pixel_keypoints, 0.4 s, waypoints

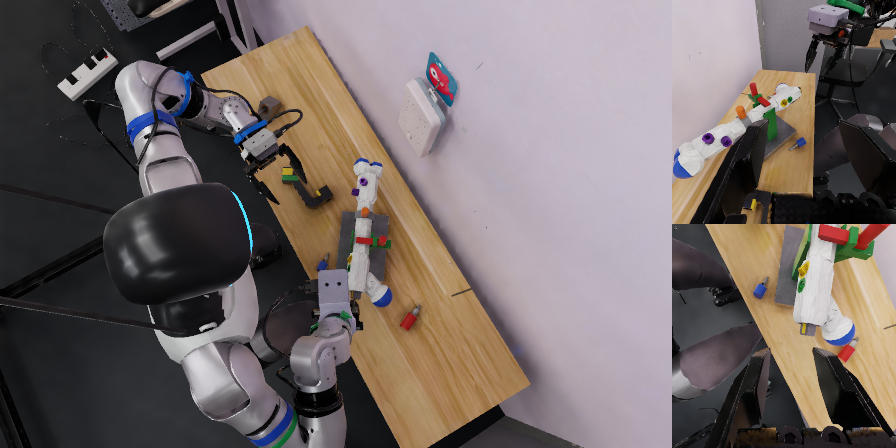R 9 149 900, 9 -20 98, 99 -8 -11, 37. L -86 -64 901, 61 79 3, -78 60 -16, 60. Camera 1067, 0 -27 -96

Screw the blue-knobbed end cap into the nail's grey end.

R462602650466563629492582629 L414371500437467500470431499
